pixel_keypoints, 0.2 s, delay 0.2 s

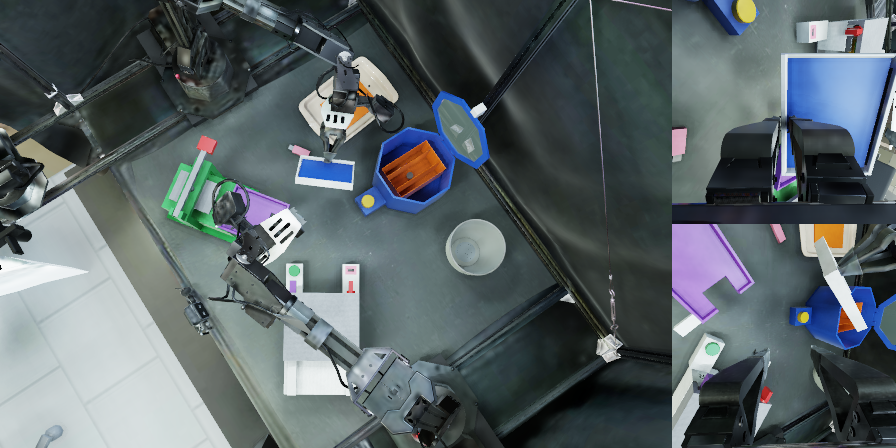R -86 4 1057, 30 -32 90, 69 -58 -43, 40. L -16 -143 1147, -9 80 59, -6 58 -81, 5. Camera 1283, 1 -16 -99

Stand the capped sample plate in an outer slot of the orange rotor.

R438517490460499489473461481 L498319496493402498494396494
